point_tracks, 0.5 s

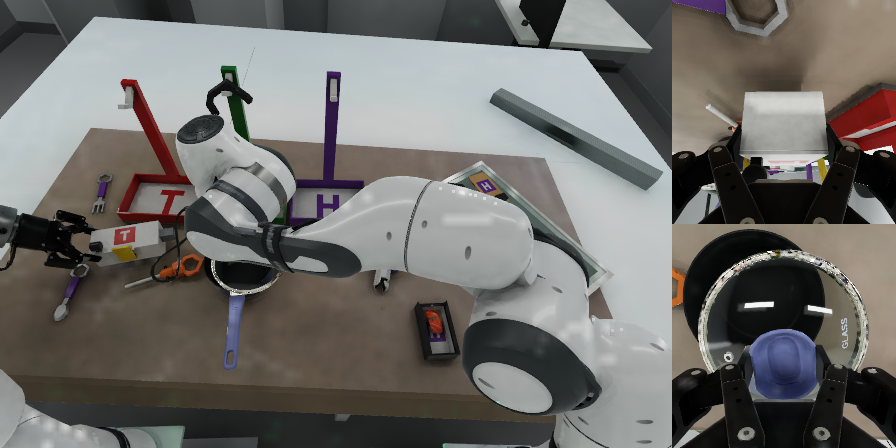R -199 59 777, -3 56 83, 100 -4 6, 54. L -588 55 874, 64 27 72, -26 -81 53, 73. Camera 851, 5 -57 -82
0: (234.8, 219.7, 0.678)
1: (229.3, 251.1, 0.775)
2: (263.2, 249.8, 0.780)
10: (39.8, 234.2, 0.787)
11: (101.6, 230.8, 0.898)
12: (98.1, 262.3, 0.849)

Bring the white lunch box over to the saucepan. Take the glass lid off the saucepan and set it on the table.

0: (263.9, 245.1, 0.640)
1: (262.2, 275.0, 0.737)
2: (278.6, 274.7, 0.739)
10: (33.1, 227.3, 0.764)
11: (96.5, 231.2, 0.865)
12: (94.5, 249.1, 0.837)
